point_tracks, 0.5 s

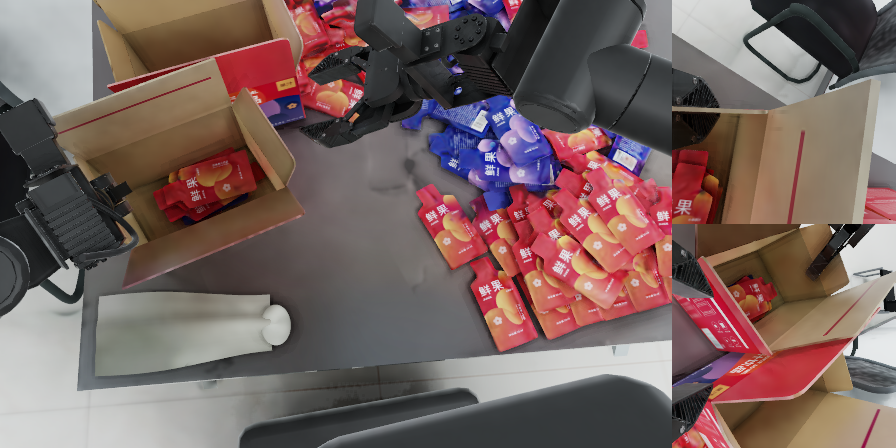R -33 -161 724, -78 8 62, 13 -95 29, 76. L -320 -37 761, -26 -14 96, 85 -51 16, 4. Camera 833, 0 -30 -95
0: (386.6, 79.5, 0.649)
1: (305.4, 134.9, 0.709)
2: (316.1, 70.5, 0.738)
10: (92.1, 206.7, 0.646)
11: (113.9, 193.3, 0.763)
12: (98.4, 201.8, 0.759)

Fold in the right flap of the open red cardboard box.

0: (383.4, 85.3, 0.654)
1: (305.3, 126.5, 0.720)
2: (311.7, 88.8, 0.737)
10: (92.1, 206.6, 0.646)
11: (112.6, 193.9, 0.762)
12: (99.4, 201.1, 0.759)
